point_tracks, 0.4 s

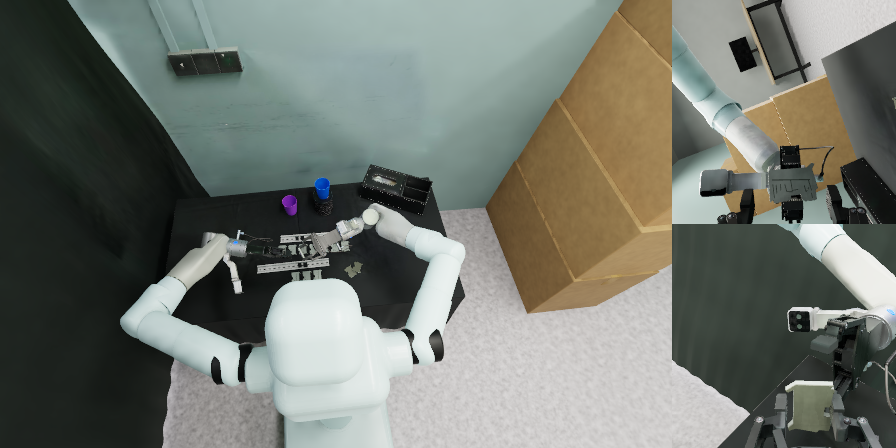R -108 96 1201, -88 44 -19, -47 -87 16, 35. L -164 103 1190, 99 14 7, -10 22 97, 60. Camera 1336, -2 -52 -85
0: (335.3, 236.4, 1.224)
1: (308.0, 259.4, 1.197)
2: (300.6, 245.2, 1.205)
10: (251.5, 250.0, 1.182)
11: (287.7, 256.4, 1.229)
12: (286.9, 253.1, 1.151)

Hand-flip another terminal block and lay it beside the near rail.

0: (335.3, 236.5, 1.224)
1: (307.2, 257.9, 1.198)
2: (301.4, 246.7, 1.204)
10: (255.6, 249.3, 1.182)
11: (291.5, 255.5, 1.232)
12: (291.6, 251.4, 1.156)
